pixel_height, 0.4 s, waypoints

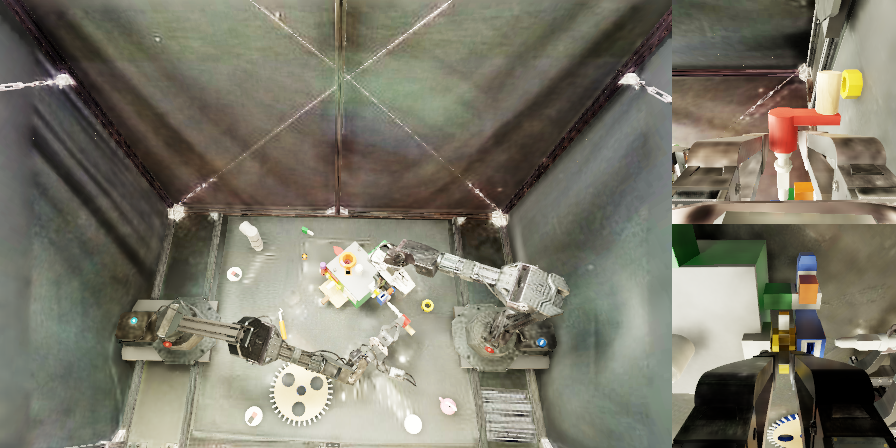R 142 1122 340, -18 97 -17, 66 -1 -75, 7. L 203 1152 247, 75 0 67, 0 100 1, 21. Camera 1250, 1 90 44, 100 -1 0

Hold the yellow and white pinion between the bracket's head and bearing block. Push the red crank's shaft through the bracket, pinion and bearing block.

R380288128501500501493 L401321099500500500479
